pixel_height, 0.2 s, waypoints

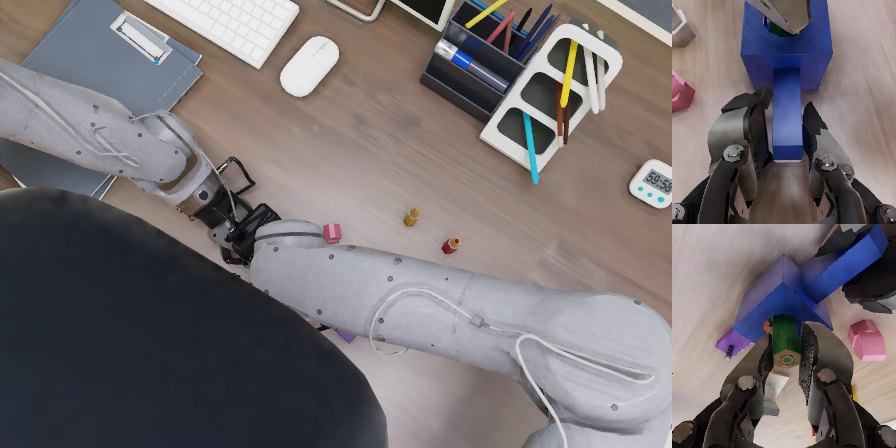R -45 895 66, 0 100 0, -8 0 100, 19. L -93 943 104, 65 48 -59, -67 -1 -74, 20. Camera 967, 0 98 18, 100 0 0

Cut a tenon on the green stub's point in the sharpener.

R305288071500500500481 L276264025500500500480
